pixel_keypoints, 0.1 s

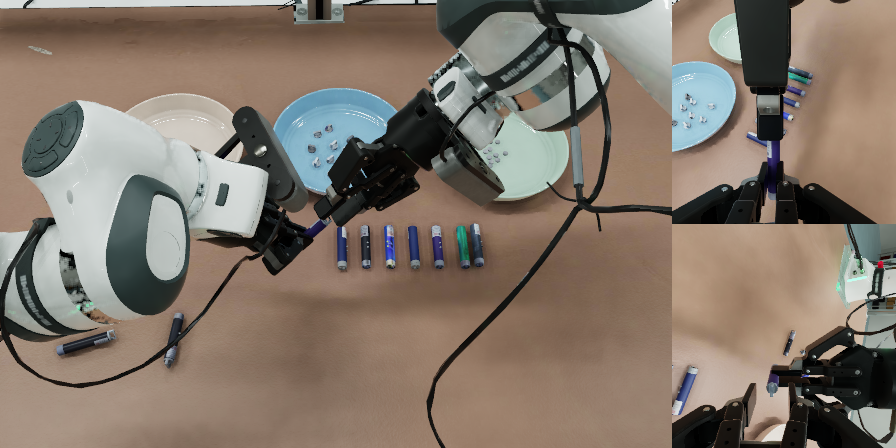R -3 -15 866, -73 62 30, -53 -23 -81, 35. L -44 16 874, 54 23 81, 44 75 -50, 12. Camera 854, 1 -55 -83

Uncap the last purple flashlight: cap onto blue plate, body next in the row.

R575381500509489498485473502 L397484500466530503459511497
